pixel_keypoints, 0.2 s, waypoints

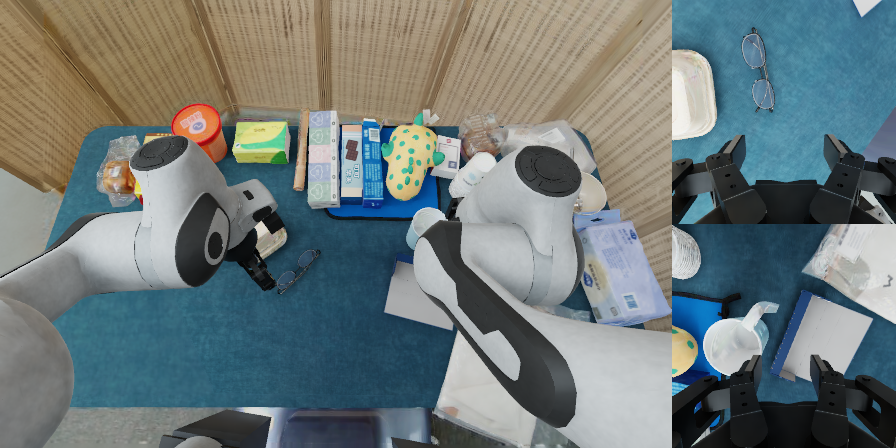R 224 41 698, -1 30 95, 11 95 -30, 44. L -145 87 691, 18 52 83, 57 63 -52, 69. Camera 845, 0 -37 -93

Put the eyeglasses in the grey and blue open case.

R623481570600492556608532560 L419521619455581601431550593
